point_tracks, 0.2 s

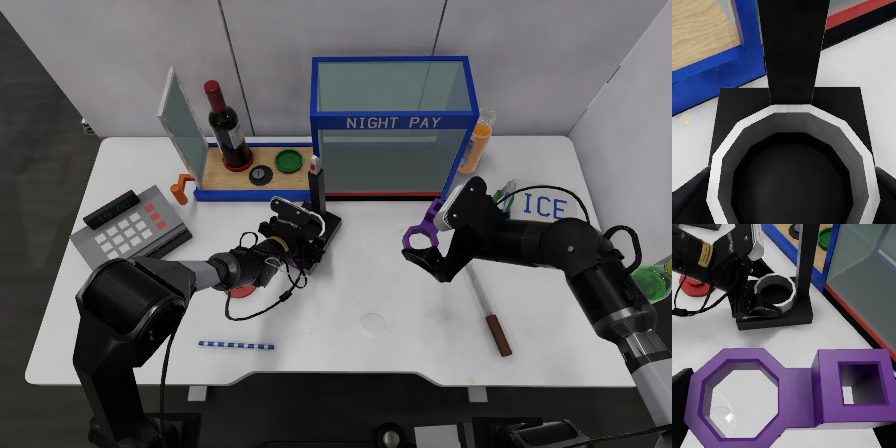R 137 11 645, -62 -7 78, 57 -73 39, 88. L -64 16 909, 36 -25 90, 87 42 -24, 74. Camera 855, -1 -47 -88
0: (499.0, 239.1, 0.551)
1: (408.4, 258.2, 0.624)
2: (442.7, 206.2, 0.666)
10: (279.2, 248.7, 0.801)
11: (325.3, 241.1, 0.898)
12: (287.7, 222.3, 0.920)

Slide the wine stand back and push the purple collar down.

0: (498.9, 239.0, 0.551)
1: (409.6, 256.4, 0.625)
2: (441.7, 207.7, 0.664)
10: (278.0, 246.3, 0.787)
11: (323.0, 236.3, 0.884)
12: (288.8, 219.8, 0.903)
